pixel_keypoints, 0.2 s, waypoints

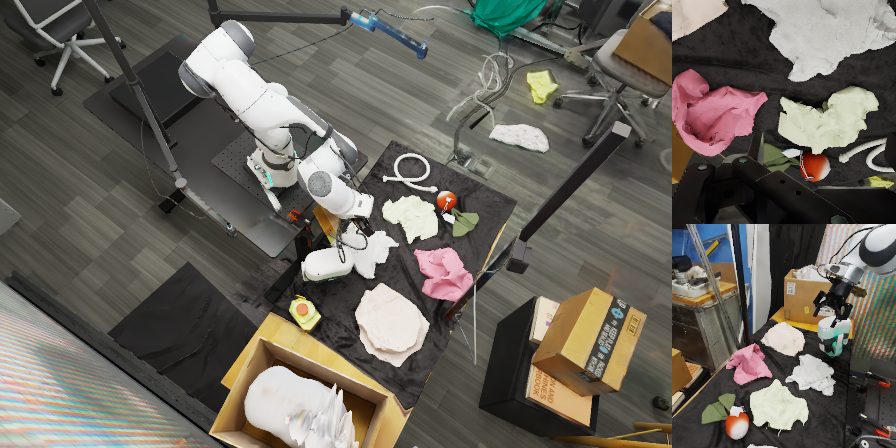R 99 -8 1416, 41 28 87, -44 -77 46, 88. Camera 1508, 0 -45 -89

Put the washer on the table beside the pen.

R537451579552486584531451575
